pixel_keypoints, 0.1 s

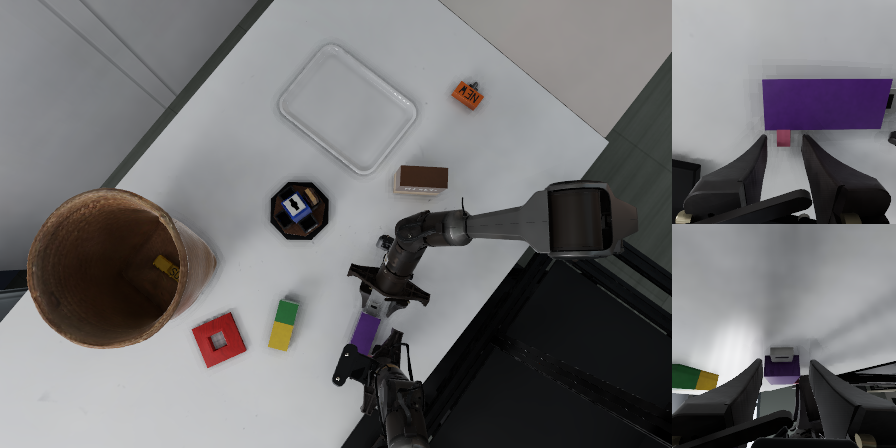R 87 167 900, -24 69 68, 93 36 -5, 48. L 81 281 896, -9 4 100, 39 -92 8, 37. Camera 938, 0 -7 -100

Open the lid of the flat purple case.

R559569506525613506553629507 L550729502543686502534719502
